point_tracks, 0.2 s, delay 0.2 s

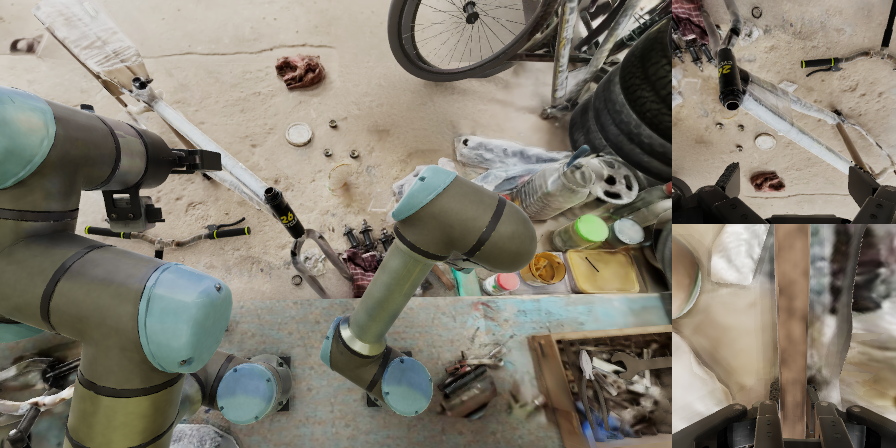R 280 50 1197, -3 38 92, -82 52 -24, 23. L -247 -97 512, -1 -13 99, -100 3 -1, 88. Camera 1135, 3 -38 -93
0: (416.8, 225.1, 1.086)
1: (412.8, 234.0, 1.202)
2: (404.3, 239.9, 1.192)
10: (141.9, 159.1, 0.393)
11: (153.3, 165.9, 0.511)
12: (218.8, 164.4, 0.512)

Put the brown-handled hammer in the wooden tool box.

0: (417.6, 223.5, 1.067)
1: (411.1, 234.3, 1.180)
2: (407.1, 237.0, 1.175)
10: (141.9, 159.1, 0.392)
11: (153.2, 165.8, 0.511)
12: (218.8, 164.3, 0.512)
